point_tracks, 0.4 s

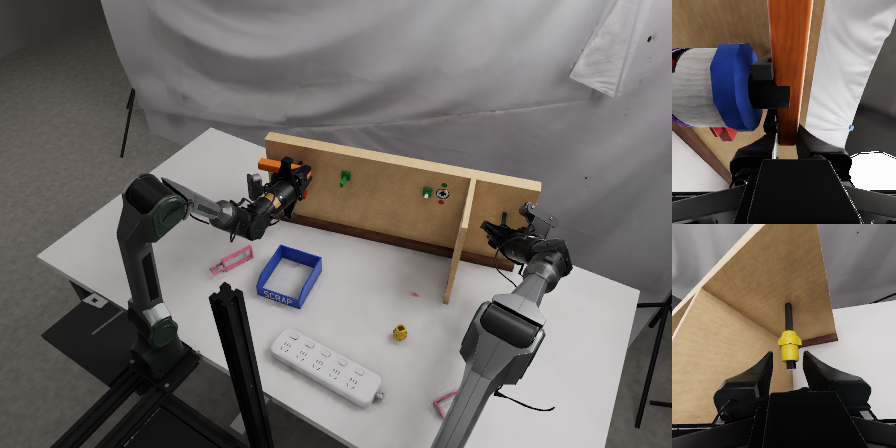R 368 36 1162, -12 -12 99, 82 54 17, 39. L -75 -121 1248, 54 -56 63, 2 -74 -68, 22. Camera 1018, 0 -71 -70
0: (525.8, 249.0, 1.044)
1: (489.7, 232.9, 1.157)
2: (510.1, 247.0, 1.167)
10: (274.5, 200.5, 1.172)
11: (304.7, 166.9, 1.234)
12: (305.1, 180.9, 1.262)

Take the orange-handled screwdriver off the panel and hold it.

0: (525.8, 249.0, 1.044)
1: (489.7, 232.9, 1.157)
2: (510.1, 247.1, 1.167)
10: (274.6, 199.3, 1.170)
11: (304.8, 168.5, 1.237)
12: (305.1, 175.0, 1.251)
